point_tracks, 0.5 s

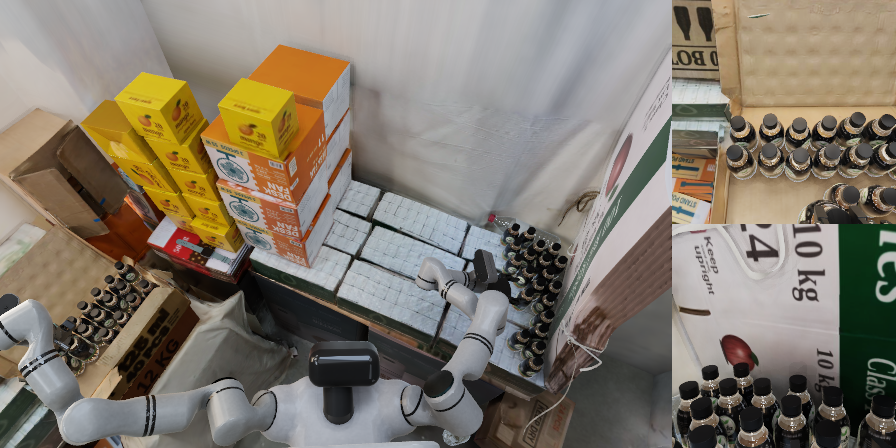R 558 203 1256, 93 18 33, 3 84 -54, 63. L -671 286 1006, -32 32 89, 47 -76 44, 24. Camera 1303, -2 -54 -84
0: (485.6, 284.8, 1.217)
1: (513.5, 277.7, 1.278)
2: (520.6, 302.6, 1.234)
10: (48.9, 336.2, 0.899)
11: (70.7, 332.2, 1.015)
12: (57.0, 348.0, 0.996)

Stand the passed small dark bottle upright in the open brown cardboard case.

0: (490.2, 288.6, 1.240)
1: (517.5, 281.4, 1.302)
2: (524.6, 306.0, 1.257)
10: (58.4, 337.1, 0.961)
11: (74.6, 336.4, 1.073)
12: (68.7, 343.3, 1.064)
